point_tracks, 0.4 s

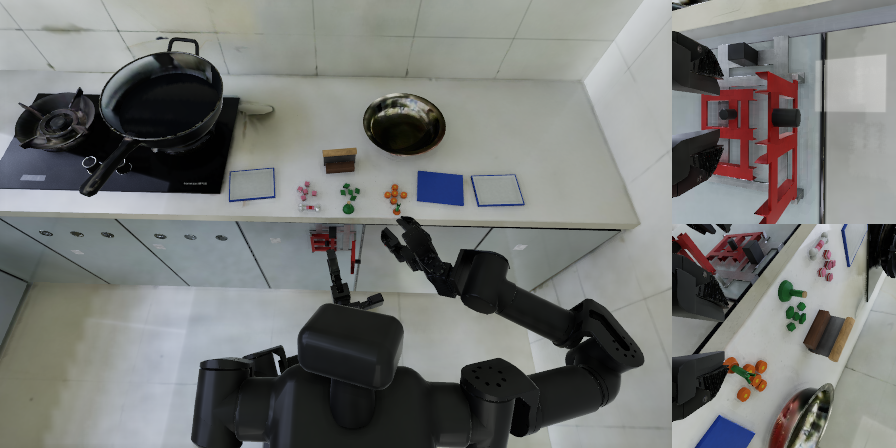R 165 7 1059, -36 -51 78, 81 -59 0, 32. L -18 103 1211, -23 -86 45, 0 46 89, 36. Camera 961, 0 -47 -88
0: (415.8, 249.9, 0.964)
1: (386.2, 231.8, 1.059)
2: (401.0, 221.1, 1.058)
10: (339.0, 289.8, 1.157)
11: (330.6, 258.6, 1.236)
12: (330.3, 251.9, 1.186)

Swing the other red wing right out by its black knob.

0: (415.5, 229.3, 0.930)
1: (392.1, 210.4, 1.033)
2: (410.7, 206.9, 1.036)
10: (338.8, 290.6, 1.158)
11: (330.3, 259.5, 1.237)
12: (330.0, 252.8, 1.188)
